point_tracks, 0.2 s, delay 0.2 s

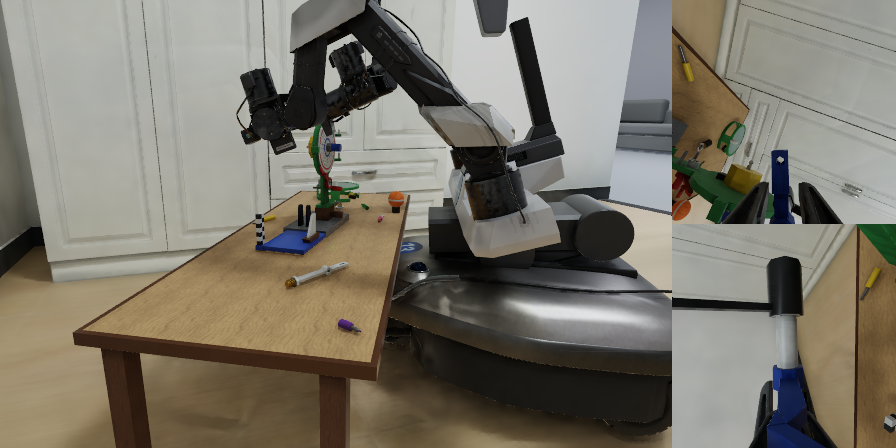R -98 -225 962, -90 34 27, 39 90 19, 13. L -128 -217 973, -4 -18 98, -37 -91 -18, 22. Camera 600, 0 -97 -25
0: (340.8, 101.5, 0.930)
1: (289.1, 116.6, 0.959)
2: (295.1, 130.4, 0.965)
10: (273.9, 125.9, 0.855)
11: (275.7, 119.3, 0.969)
12: (282.9, 136.9, 0.977)

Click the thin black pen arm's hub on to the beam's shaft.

0: (340.8, 101.5, 0.930)
1: (290.3, 119.3, 0.960)
2: (293.9, 127.7, 0.964)
10: (272.7, 125.6, 0.846)
11: (274.4, 119.1, 0.961)
12: (281.6, 136.9, 0.968)
